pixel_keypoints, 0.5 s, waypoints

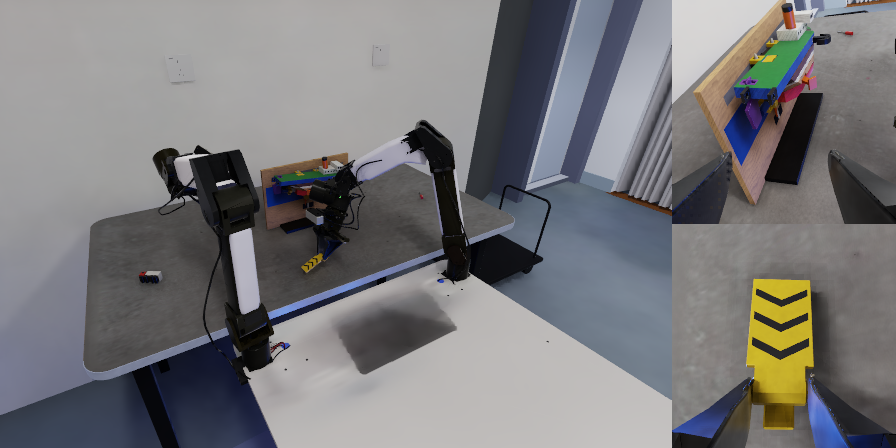R -38 89 1095, -30 93 21, -52 -34 78, 27. L -269 -112 1023, 58 -11 81, 74 49 -47, 50. Camera 666, 0 -87 -49

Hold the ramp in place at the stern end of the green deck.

R500476516479528517476523498 L365468543410480528402460528
